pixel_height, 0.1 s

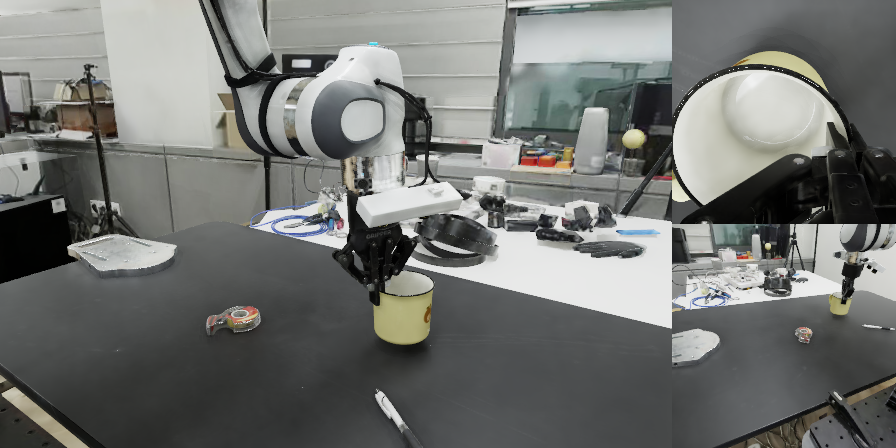R 62 306 638, 7 100 2, -91 7 -42, 4. Camera 399, 0 29 96, 100 0 0

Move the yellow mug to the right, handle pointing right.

R389289100501529500496
